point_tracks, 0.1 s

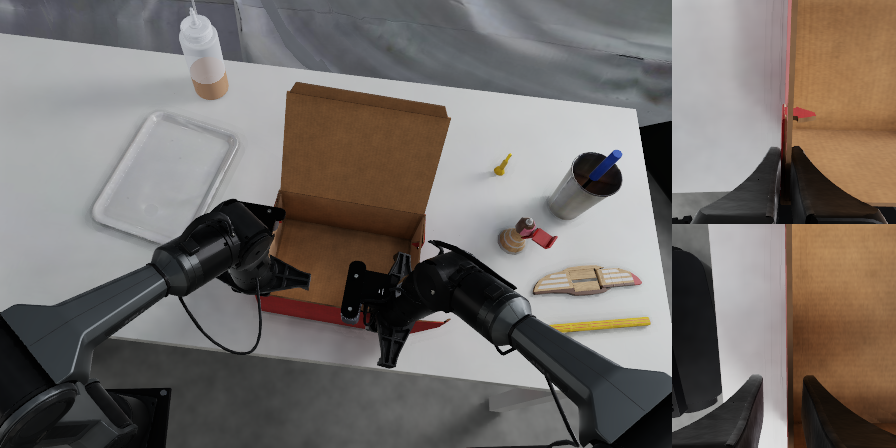R 60 144 777, -31 37 88, 19 -88 44, 21. L -120 94 784, -4 38 92, 99 17 -3, 5. Camera 851, 5 -41 -91
0: (409.6, 299.4, 0.672)
1: (373.1, 331.3, 0.768)
2: (377.2, 305.2, 0.786)
10: (248.8, 260.7, 0.673)
11: (266.1, 286.4, 0.784)
12: (250.2, 283.6, 0.785)

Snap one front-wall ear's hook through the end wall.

0: (422.4, 291.8, 0.633)
1: (380.9, 324.3, 0.730)
2: (387.6, 297.1, 0.749)
10: (248.8, 260.7, 0.673)
11: (264.5, 286.1, 0.784)
12: (251.8, 283.9, 0.784)
